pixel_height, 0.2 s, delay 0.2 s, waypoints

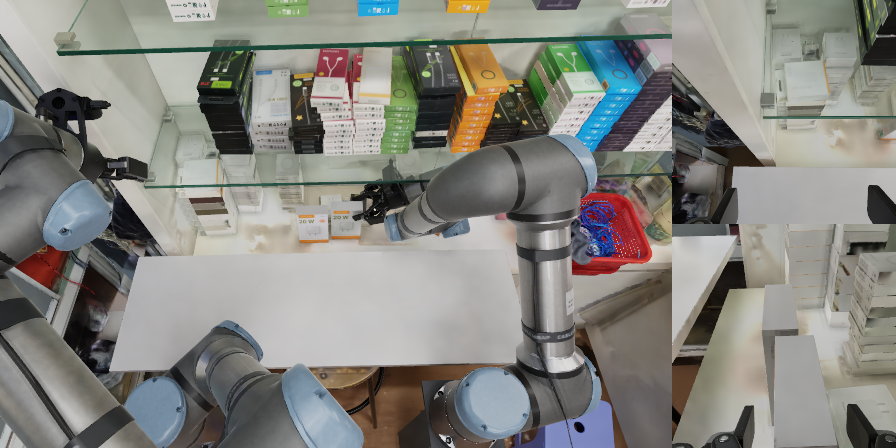R 46 978 687, -87 49 1, 1 0 100, 65. L -410 568 472, -4 87 48, 100 2 4, 88. Camera 1127, -1 84 54, 100 1 0

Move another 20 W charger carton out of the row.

R354209146500500499452
